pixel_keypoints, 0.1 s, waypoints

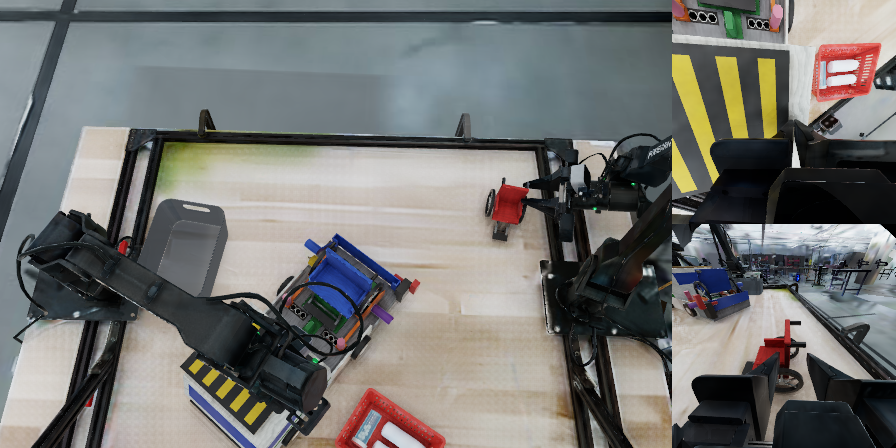R 385 -61 1062, -92 -6 39, 23 -88 41, 32. L -77 265 813, 21 56 80, 75 44 -50, 1. Camera 1013, -1 -42 -91

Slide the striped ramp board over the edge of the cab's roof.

R789424427717451446717421445 L417707507449755504438740507
